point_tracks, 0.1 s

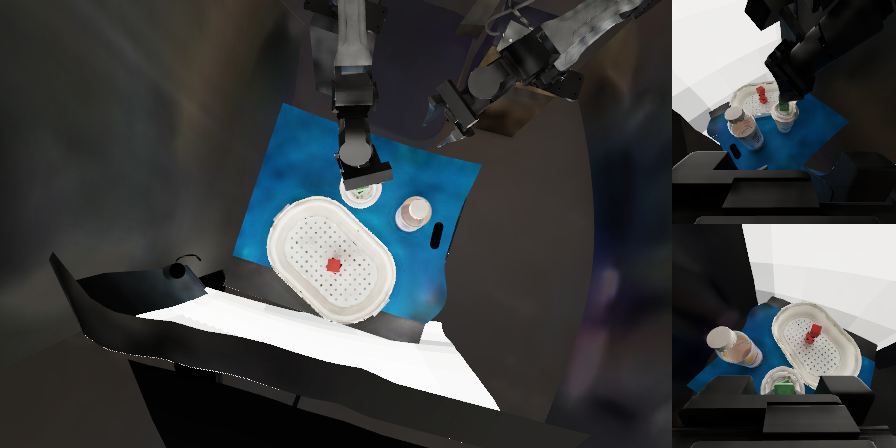R 52 -90 1344, 16 73 66, -97 23 -3, 24. L 205 -189 1330, -69 52 50, -56 -82 9, 50. Camera 1505, 0 -11 -99
0: (352.7, 133.4, 1.264)
1: (371.1, 178.4, 1.344)
2: (350.5, 183.4, 1.343)
10: (481.8, 96.8, 1.270)
11: (425.5, 119.1, 1.333)
12: (445.0, 146.7, 1.327)

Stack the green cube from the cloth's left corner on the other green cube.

0: (352.2, 134.0, 1.264)
1: (366.2, 180.0, 1.344)
2: (354.0, 182.9, 1.343)
10: (481.7, 96.7, 1.270)
11: (425.5, 119.0, 1.333)
12: (444.9, 146.6, 1.327)
